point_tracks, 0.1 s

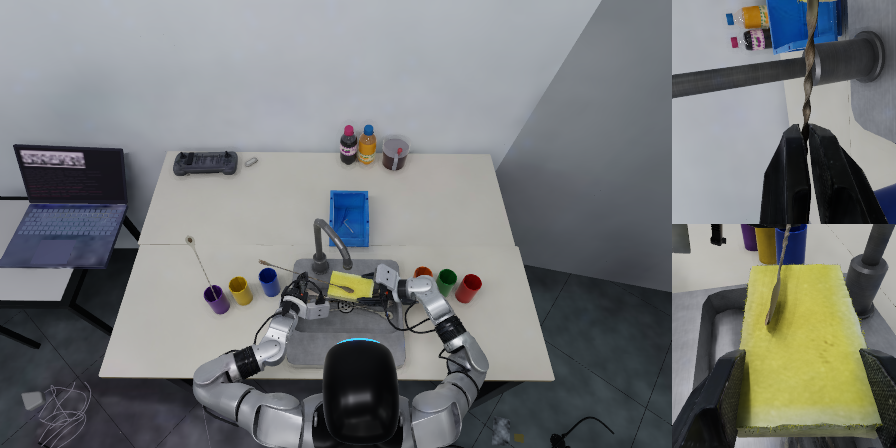R 63 169 1035, -90 7 43, 19 -82 54, 58. L -81 136 1032, 27 -61 74, -12 75 66, 4. Camera 1086, -1 -54 -84
0: (405.1, 288.9, 0.984)
1: (357.7, 302.5, 1.014)
2: (362.5, 275.5, 1.055)
10: (288.4, 312.0, 0.942)
11: (304.7, 279.3, 1.040)
12: (305.3, 273.1, 1.024)

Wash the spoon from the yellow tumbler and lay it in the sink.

0: (403.4, 288.8, 0.983)
1: (356.8, 298.7, 1.019)
2: (360.0, 279.5, 1.048)
10: (287.0, 309.3, 0.939)
11: (302.8, 274.8, 1.033)
12: (303.2, 269.9, 1.019)
